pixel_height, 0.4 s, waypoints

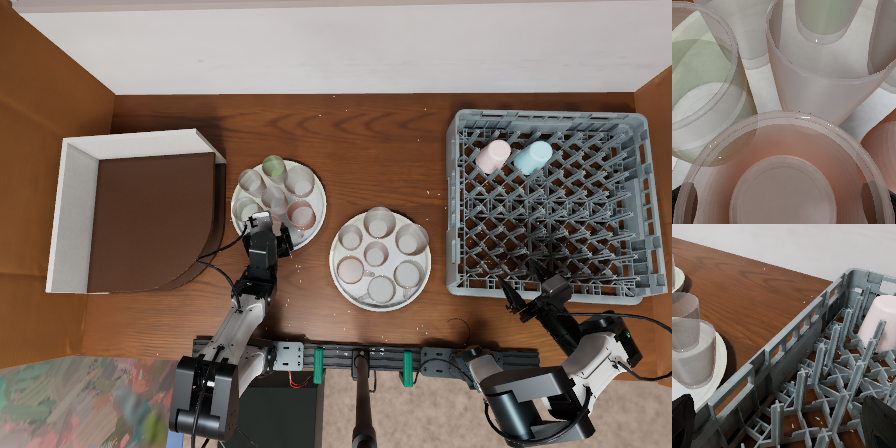R 343 835 58, -47 25 84, 87 0 49, 72. L -238 965 188, -12 67 73, 99 0 17, 71. Camera 1042, -6 98 20, 100 6 0

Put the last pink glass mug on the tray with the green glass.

R518274207500500500501 L269228084502499500512
